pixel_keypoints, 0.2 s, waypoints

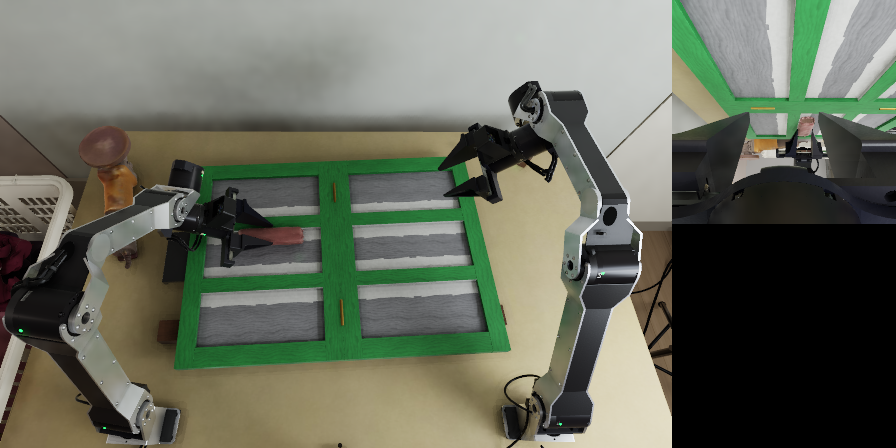R 219 -87 782, -71 35 61, 6 89 -45, 60. L -143 21 818, 82 21 54, -6 -89 45, 38. Camera 810, 1 -45 -89

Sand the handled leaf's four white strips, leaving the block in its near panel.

R668393501606408502614463498 L390497503445509491445522512
